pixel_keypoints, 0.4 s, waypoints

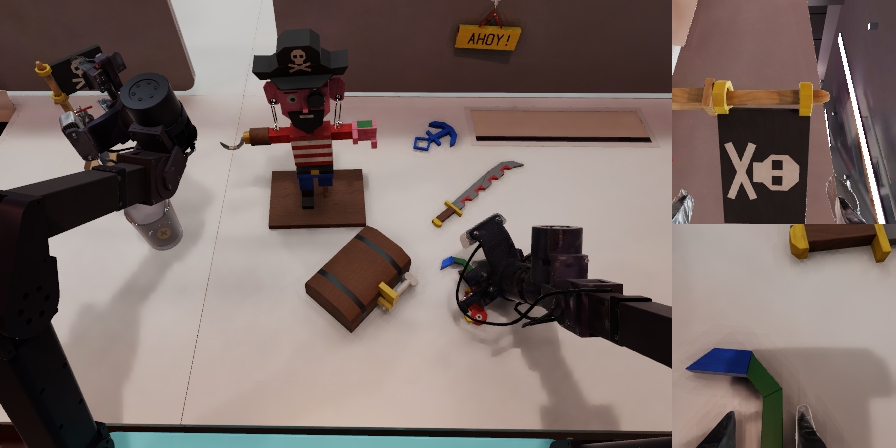R 232 80 754, -37 -6 93, 83 -46 30, 28. L -367 -213 670, -81 -50 31, 1 -54 -84, 69. Camera 690, -1 -54 -84

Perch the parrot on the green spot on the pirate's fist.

R686587502625576504643557501 L314342500247254497275327503
